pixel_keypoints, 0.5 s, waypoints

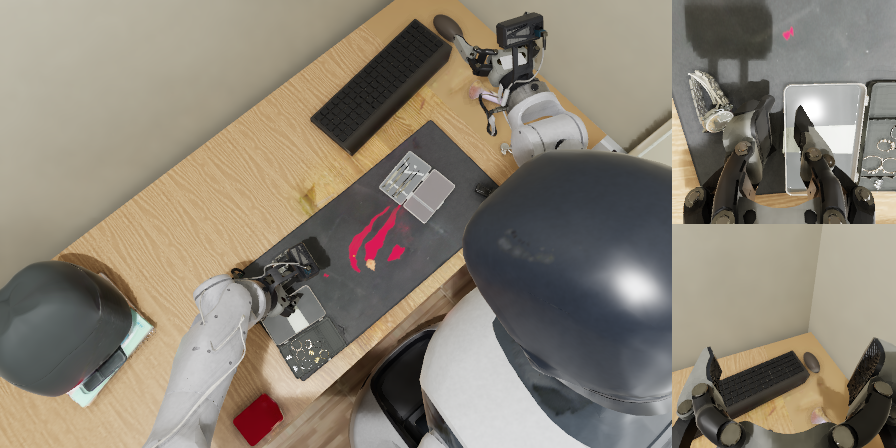R 267 -350 987, -33 -89 31, 95 -31 9, 121. L -88 141 1180, 42 -2 91, 55 80 -24, 17. Camera 1197, 0 -29 -96

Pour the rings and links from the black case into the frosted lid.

R679286500614220500687187500 L429614508462611508455593506
